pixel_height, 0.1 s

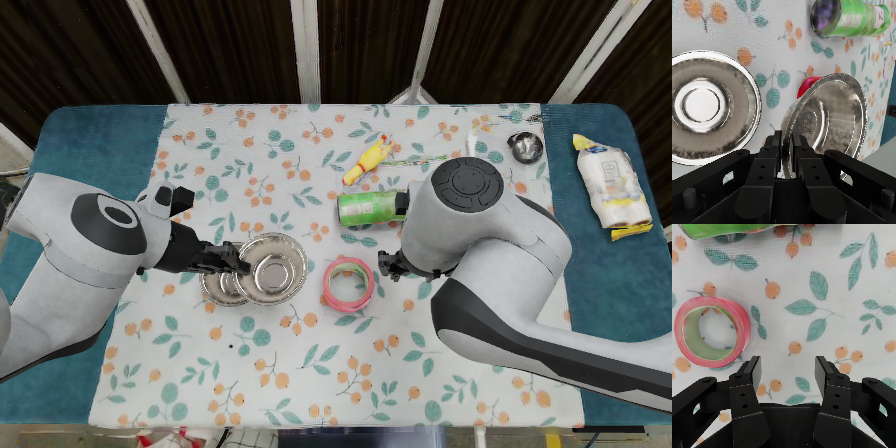R 133 712 216, 0 100 1, 100 0 -1, 48. L -168 710 227, 63 78 -1, 78 -63 -1, 9. Camera 850, 0 92 40, 100 0 0

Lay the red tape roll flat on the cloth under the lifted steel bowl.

R427276156499500500499 L254269131500500503491
